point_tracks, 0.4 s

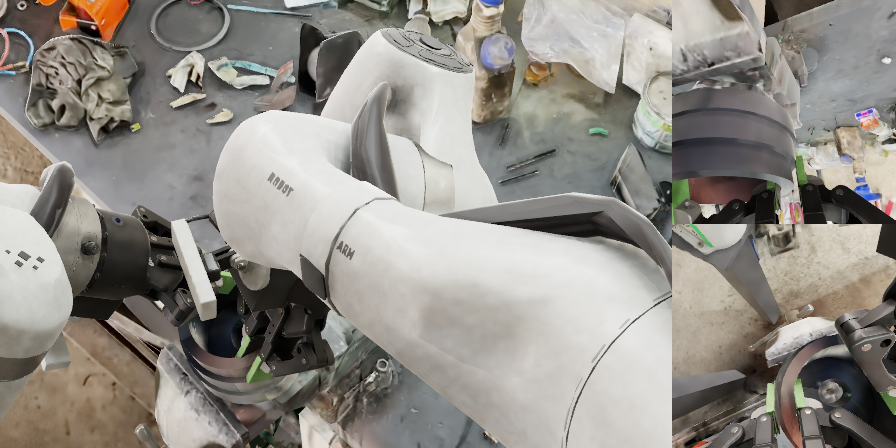R -73 126 774, -39 71 58, -47 -70 54, 18. L -113 49 834, 63 17 76, -47 -69 55, 18. Camera 956, 0 -53 -85
0: (304.7, 272.6, 0.704)
1: (264.6, 378.7, 0.763)
2: (247.2, 346.0, 0.784)
10: (120.0, 257.0, 0.743)
11: (213.0, 260.3, 0.845)
12: (228.5, 288.6, 0.824)

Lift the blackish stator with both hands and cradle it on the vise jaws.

0: (306.3, 275.5, 0.709)
1: (261.5, 372.8, 0.773)
2: (252.3, 355.5, 0.784)
10: (120.2, 259.1, 0.749)
11: (216.2, 268.6, 0.846)
12: (224.3, 283.4, 0.835)
